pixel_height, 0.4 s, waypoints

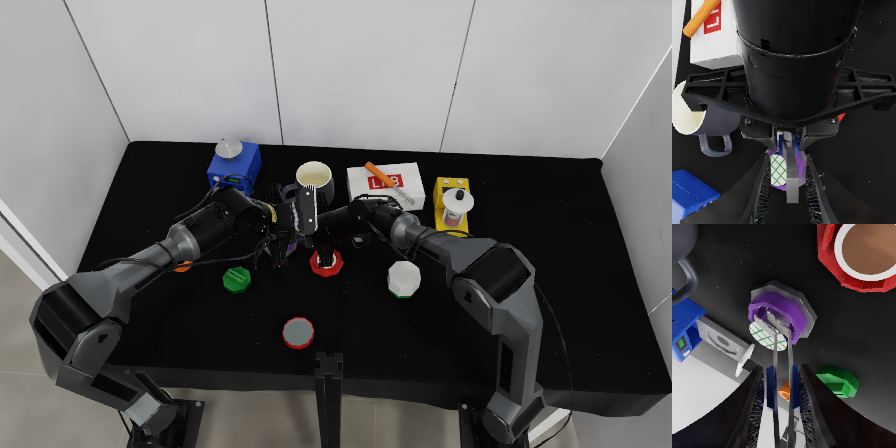R -67 866 588, -57 75 33, 10 46 -88, 20. L -79 789 551, 33 83 44, 10 44 -89, 21. Camera 961, 0 81 58, 100 0 0

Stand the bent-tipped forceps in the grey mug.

R303235095500500500500 L293230167499499501479
